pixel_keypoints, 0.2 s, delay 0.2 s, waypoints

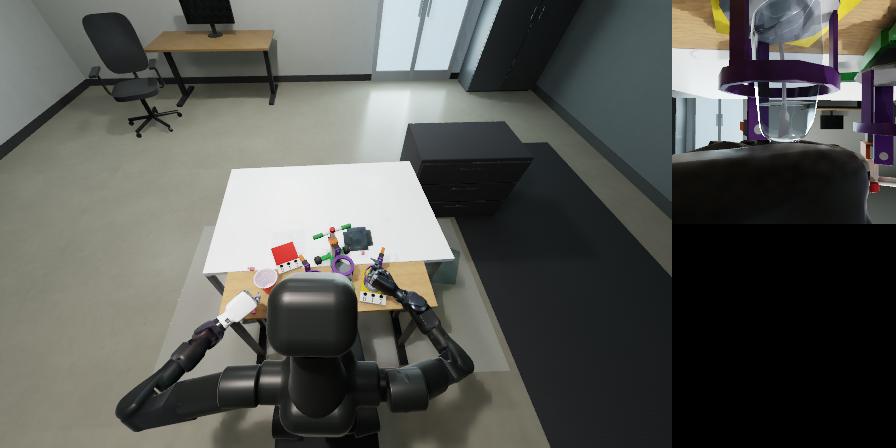R 174 192 1148, -14 -50 85, -99 12 -9, 24, tips -54 93 165, -58 136 178, -50 91 113, -69 94 108, -86 95 101. L -343 299 1079, -16 -20 97, 90 -43 6, 44, tips -5 113 152, -4 179 160, 16 107 102, 27 112 103, 43 113 105. Camera 1141, 0 -63 -78

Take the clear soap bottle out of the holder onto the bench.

R548594497542565496538566498t500500500i500500500 L415656536428620525409626523t500500500i500499500
